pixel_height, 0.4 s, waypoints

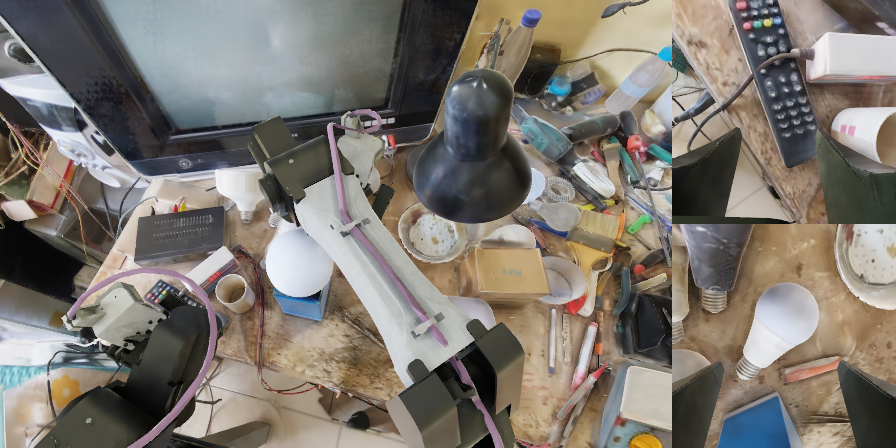R 19 520 265, 42 79 44, 83 -14 -55, 87. L -244 568 98, -42 64 65, 72 -20 66, 57. Camera 628, 0 89 45, 100 0 0

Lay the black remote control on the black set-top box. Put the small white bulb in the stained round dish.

R353229079495515504500 L186328060500500500501
